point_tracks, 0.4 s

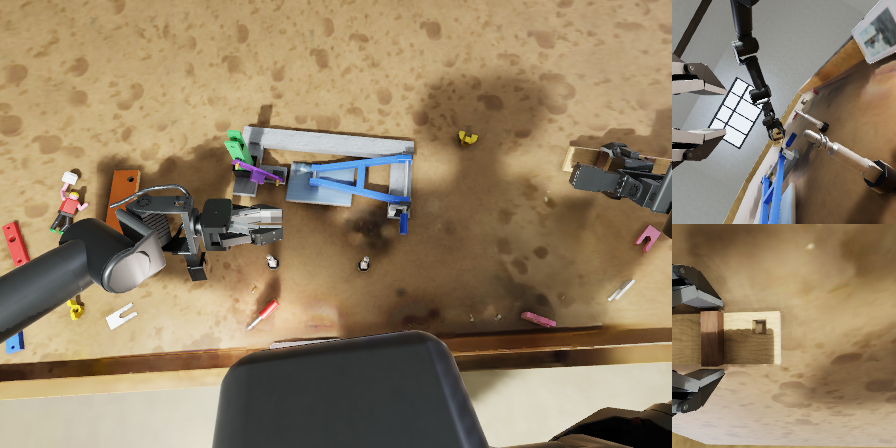R 601 -134 899, 10 -40 91, 11 -91 -41, 66. L -109 0 707, 99 -1 12, -10 -66 74, 38. Camera 848, 0 -31 -95
0: (632.7, 180.5, 0.789)
1: (594.9, 182.8, 0.916)
2: (609.3, 145.9, 0.881)
10: (205.2, 224.4, 0.693)
11: (275.2, 213.5, 0.729)
12: (274.7, 234.9, 0.686)

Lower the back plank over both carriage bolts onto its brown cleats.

0: (632.5, 180.6, 0.789)
1: (597.0, 177.5, 0.911)
2: (607.4, 151.2, 0.885)
10: (205.2, 224.5, 0.693)
11: (275.2, 213.2, 0.729)
12: (274.7, 235.1, 0.685)
